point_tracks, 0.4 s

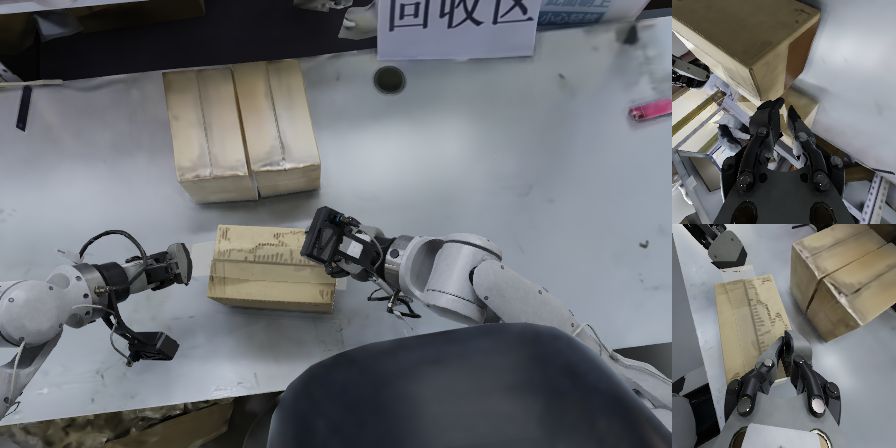R -37 22 826, -81 -19 55, 35 -91 21, 0. L -233 57 837, 56 -19 81, -80 13 59, 5. Camera 969, 0 -23 -97
0: (379.7, 256.6, 0.760)
1: (308.7, 245.0, 0.824)
2: (313.5, 232.7, 0.828)
10: (111.5, 283.3, 0.741)
11: (176.8, 262.3, 0.844)
12: (187.1, 260.9, 0.830)

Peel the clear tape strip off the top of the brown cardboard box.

0: (379.8, 257.2, 0.762)
1: (309.2, 246.0, 0.827)
2: (314.1, 233.7, 0.831)
10: (113.7, 279.7, 0.702)
11: (171.7, 257.4, 0.813)
12: (182.3, 256.7, 0.805)
